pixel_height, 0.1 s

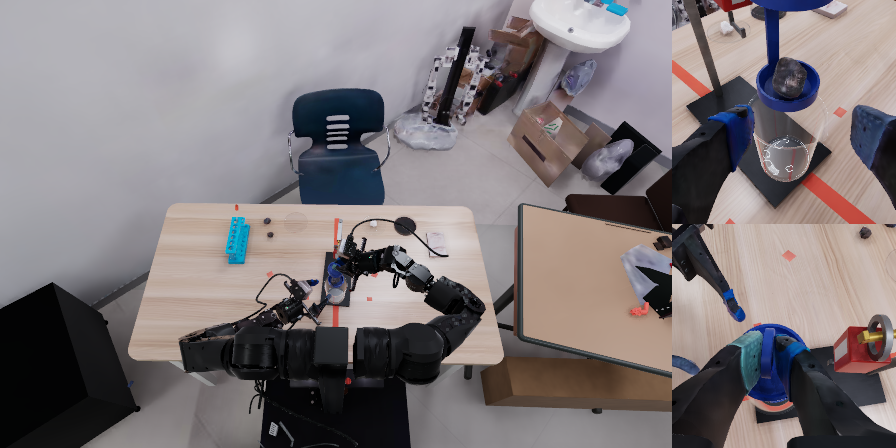R 7 1008 487, -78 59 20, 24 0 97, 5. L -28 1080 444, 75 25 62, 64 -2 -77, 53. Camera 1245, 1 85 53, 100 -1 0

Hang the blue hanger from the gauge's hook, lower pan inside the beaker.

R335266237500500500495 L320280204502529497527
